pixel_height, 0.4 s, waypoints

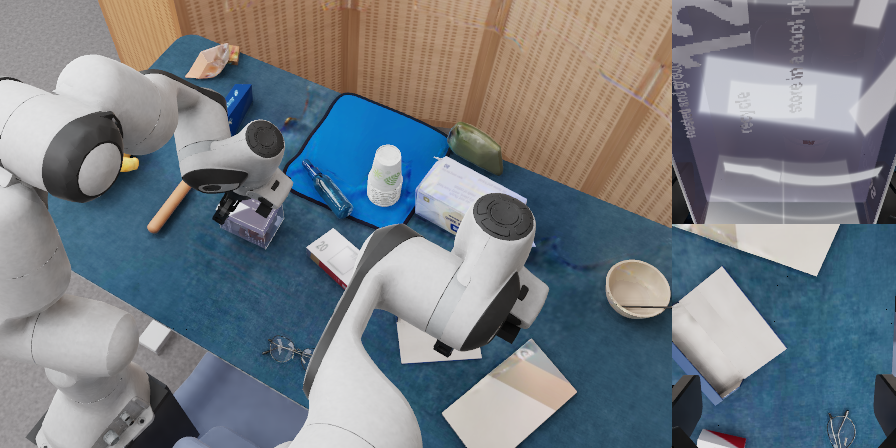R 190 1001 409, 1 100 1, -54 2 -84, 85. L -217 1255 791, -30 93 21, -45 6 -89, 85. Camera 1319, 0 86 50, 100 0 0

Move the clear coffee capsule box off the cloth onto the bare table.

L235203054497500501501
